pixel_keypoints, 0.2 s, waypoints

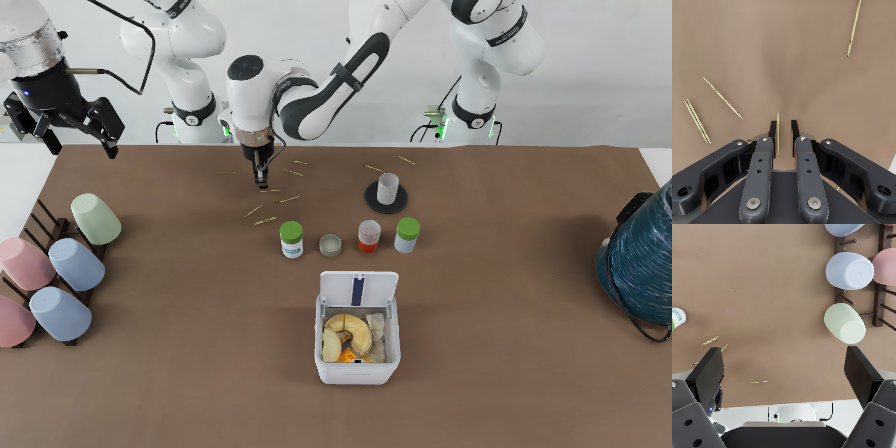R -396 -112 713, -2 60 80, -100 -7 3, 88. L -184 -107 1136, -4 55 83, -12 -83 55, 18. Camera 889, 2 -59 -81

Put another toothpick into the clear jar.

L421393508426435505427452504
